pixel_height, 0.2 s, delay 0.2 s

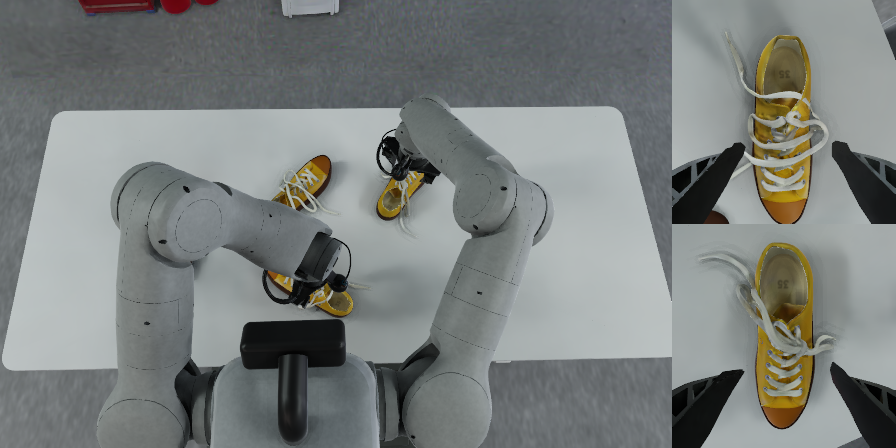R 196 1056 519, 5 100 8, -83 -1 56, 82. L -32 1059 238, 0 100 0, -47 0 -88, 82. Camera 1157, 2 94 34, 100 -2 0

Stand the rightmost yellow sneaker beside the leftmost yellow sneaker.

R406176078500500500501 L314284076500500500501
